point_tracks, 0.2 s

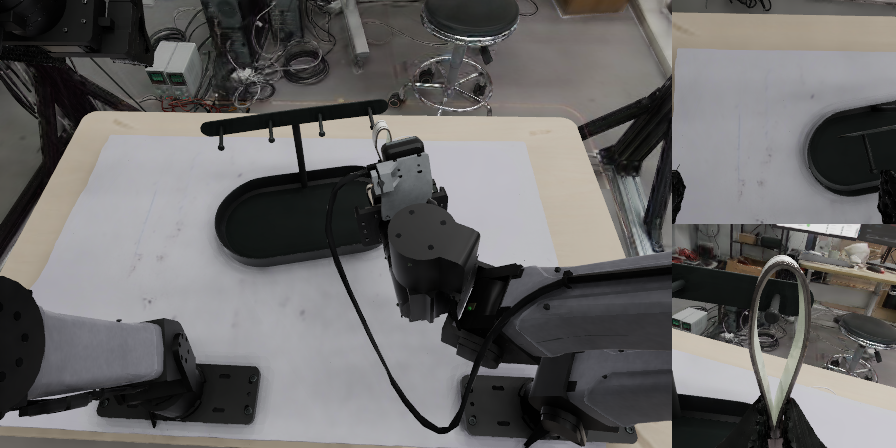R 64 -71 511, -15 -78 61, 97 -22 -5, 10. L -241 -174 411, 4 4 100, 100 3 -4, 94. Camera 561, -3 -52 -85
0: (410.4, 245.3, 0.439)
1: (374.7, 171.2, 0.512)
2: (397.5, 165.9, 0.511)
10: (-2.5, -23.4, 0.291)
11: (155.3, 54.4, 0.409)
12: (46.6, 53.3, 0.413)

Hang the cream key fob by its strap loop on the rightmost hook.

0: (409.8, 245.7, 0.442)
1: (376.5, 168.4, 0.510)
2: (391.9, 165.1, 0.510)
10: (-2.6, -23.5, 0.291)
11: (155.3, 54.3, 0.409)
12: (46.6, 53.3, 0.413)
